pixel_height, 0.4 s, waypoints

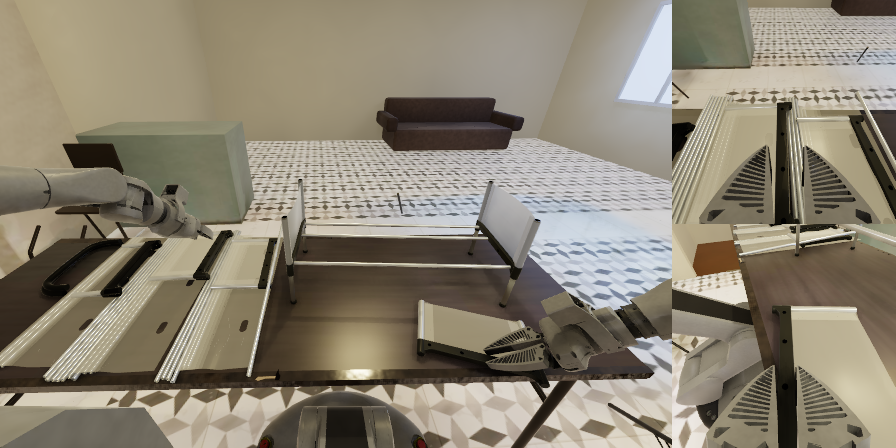R 357 564 378, -69 70 19, 28 1 96, 24. L -425 470 732, -1 71 70, 100 0 1, 43. Base. Camera 596, 0 50 87, 100 -1 0

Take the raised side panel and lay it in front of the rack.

R492358027500500500476 L202238117500497500501 B500500500
